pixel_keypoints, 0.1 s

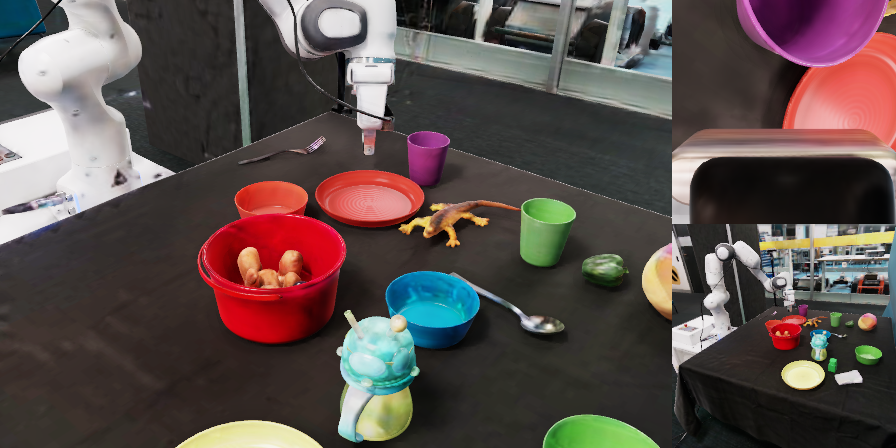R 58 -139 1161, -1 98 18, -1 18 -98, 41. Camera 530, 1 -86 -51

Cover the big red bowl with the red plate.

R533307504531406498533409511
